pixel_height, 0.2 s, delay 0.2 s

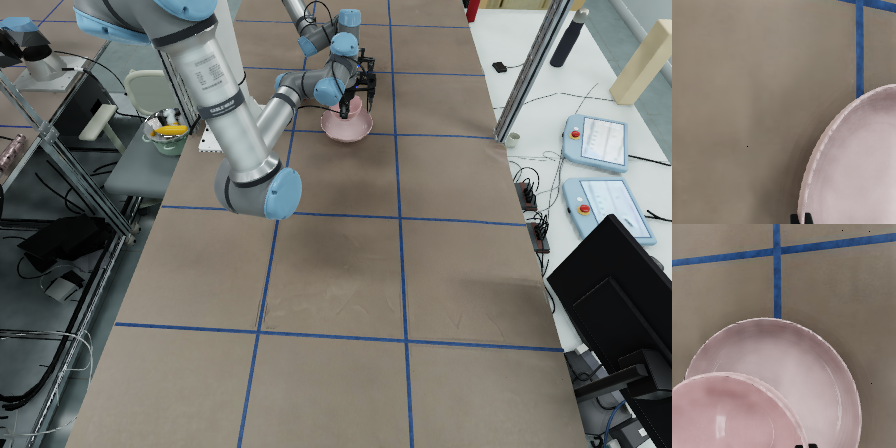R 27 872 1059, 2 97 23, -5 23 -97, 5. L 38 949 1212, -2 92 -38, -6 -38 -92, 5. Camera 1004, 0 83 56, 100 0 0

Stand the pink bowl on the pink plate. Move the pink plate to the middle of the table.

R344122100500500500495 L346110032500500500495
